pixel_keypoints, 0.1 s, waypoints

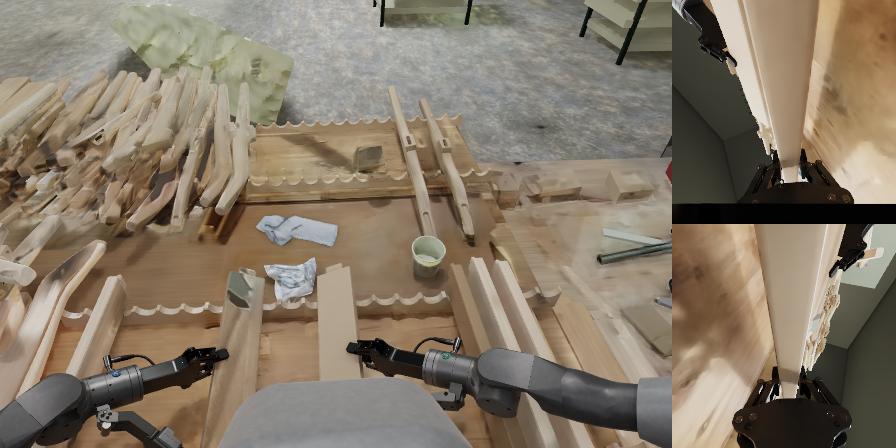R 35 231 823, -83 -3 56, -39 -69 -61, 21. L -205 241 815, 78 -9 62, -37 72 58, 21. Camera 790, 0 -76 -65

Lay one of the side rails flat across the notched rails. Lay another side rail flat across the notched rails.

R581710499521694491517685506 L317731500384705492387696507
